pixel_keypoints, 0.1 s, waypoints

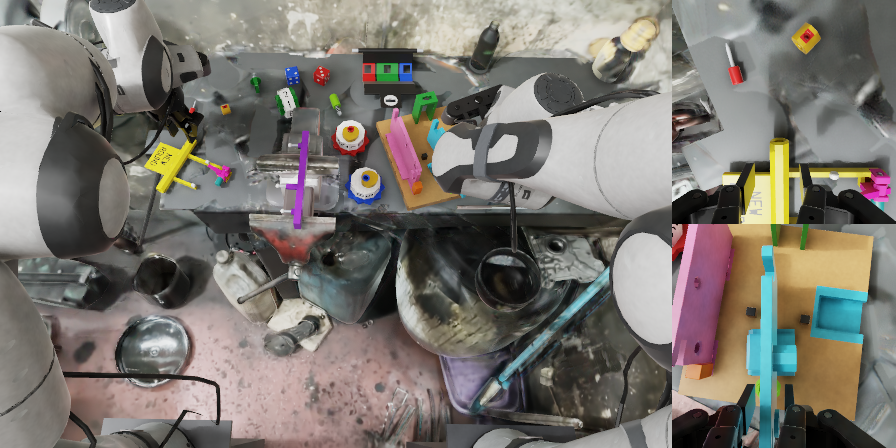R 254 -109 959, -10 17 98, 92 -36 16, 28. L -329 -195 1017, 0 39 92, 92 36 -15, 41. Camera 922, 1 -39 -92

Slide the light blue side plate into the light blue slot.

R644393519612426517630416516 L330314500359371501337359499
